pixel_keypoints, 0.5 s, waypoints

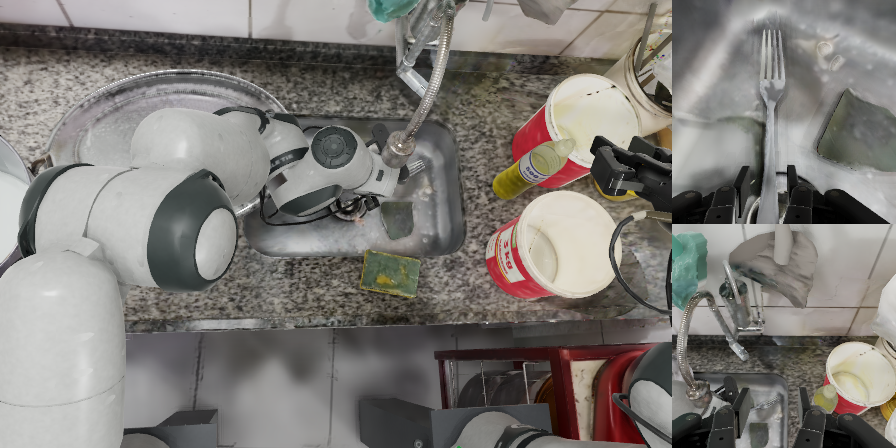R 321 -86 588, -14 -53 84, 99 0 17, 45. L 64 -83 1136, 20 10 98, 43 88 -18, 34. Camera 1084, 16 -25 -96

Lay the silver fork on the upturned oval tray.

R854463500757385501804387500 L524429520538460518527429518
